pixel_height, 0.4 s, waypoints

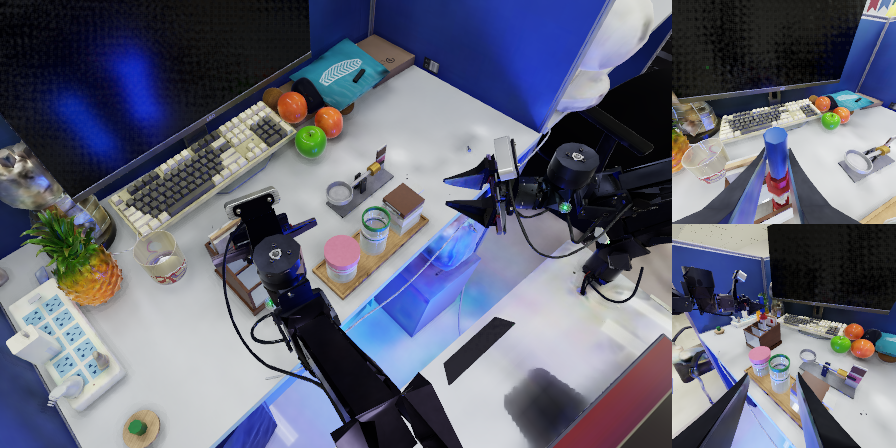R 199 564 453, -99 7 10, 10 1 100, 45. L -141 562 409, -42 14 90, 90 -2 43, 22. Camera 766, 0 83 56, 100 0 0

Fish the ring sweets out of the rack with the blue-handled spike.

R451191202500500500499 L255221178501500500478
